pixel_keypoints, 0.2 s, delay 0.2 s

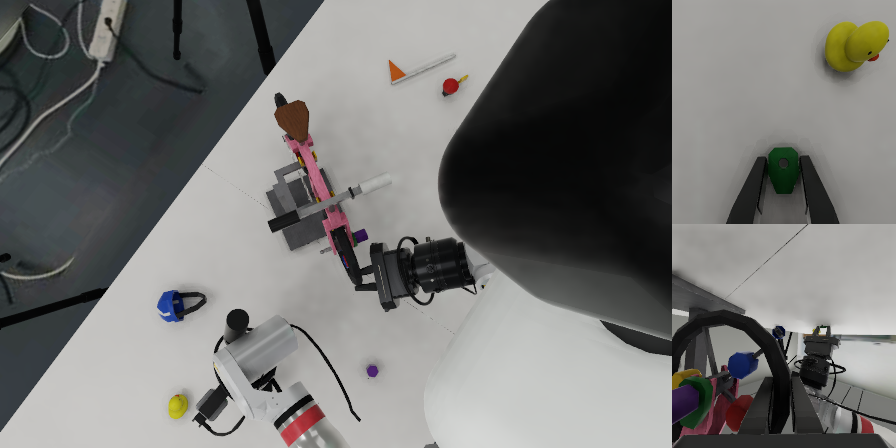R 45 105 808, -92 23 32, 20 97 -10, 17. L -190 318 872, -34 55 76, -77 -63 10, 32. Camera 928, 0 -16 -99

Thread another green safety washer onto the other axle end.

R587565500523575499525591501 L418707501403728499411738502
